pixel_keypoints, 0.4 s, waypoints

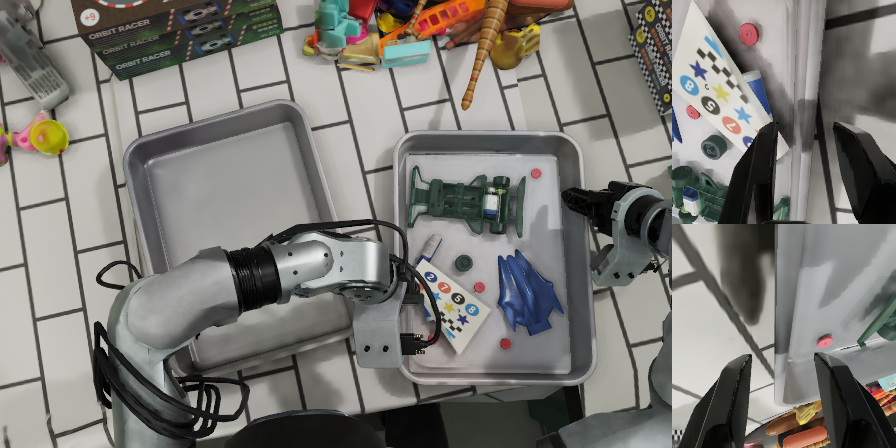R 308 -36 764, -26 -27 93, -96 -6 -29, 34. L 74 88 744, 29 27 92, -96 4 29, 33. Camera 779, 0 -18 -98

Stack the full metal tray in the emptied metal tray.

R816495501751458494739456507 L537579500553608494569608506
